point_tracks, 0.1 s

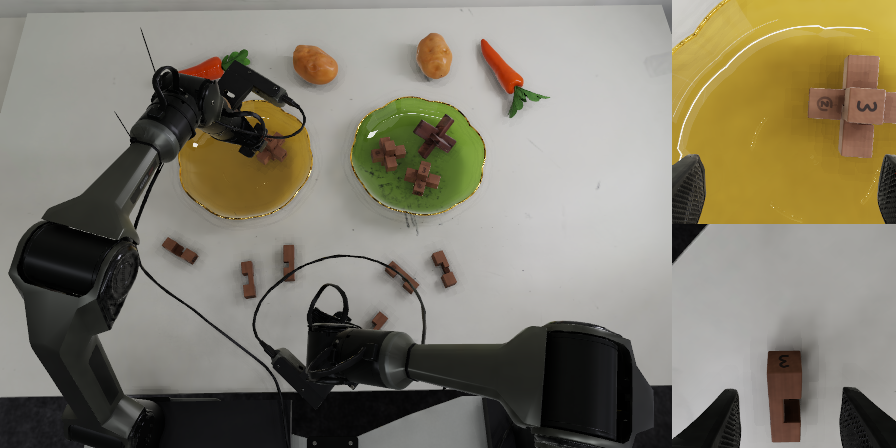R 31 186 778, 17 17 97, -76 -61 24, 42. L -167 -160 857, 9 0 100, 84 54 -8, 72. Camera 850, 0 -37 -93
0: (344.4, 348.5, 0.662)
1: (371.5, 356.7, 0.771)
2: (341.1, 330.2, 0.786)
10: (215.3, 115.1, 0.737)
11: (260.7, 144.5, 0.853)
12: (216.4, 116.5, 0.861)

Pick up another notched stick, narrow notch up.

0: (344.3, 348.5, 0.662)
1: (371.6, 356.8, 0.771)
2: (340.9, 330.1, 0.786)
10: (180.0, 134.6, 0.738)
11: (222.2, 150.5, 0.865)
12: (166.4, 114.6, 0.845)
